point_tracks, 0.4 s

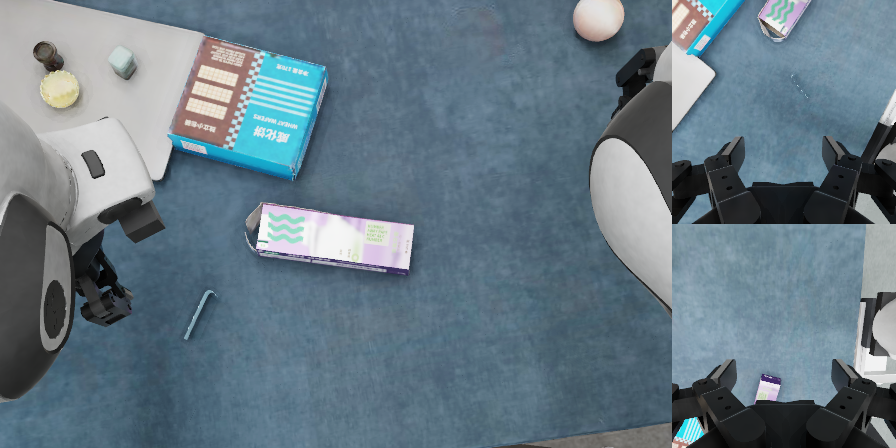R 250 -40 620, 3 29 96, 14 95 -29, 85. L -214 35 678, 1 26 96, 47 85 -24, 68. Camera 897, 0 -26 -97
0: (697.9, 114.6, 0.505)
1: (619.3, 119.1, 0.635)
2: (651.2, 235.8, 0.605)
10: (51.9, 228.2, 0.562)
11: (121.6, 304.1, 0.668)
12: (83.2, 220.9, 0.689)

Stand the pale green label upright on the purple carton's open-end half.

10: (97.4, 255.5, 0.630)
11: (160.9, 309.9, 0.738)
12: (112.0, 254.3, 0.753)
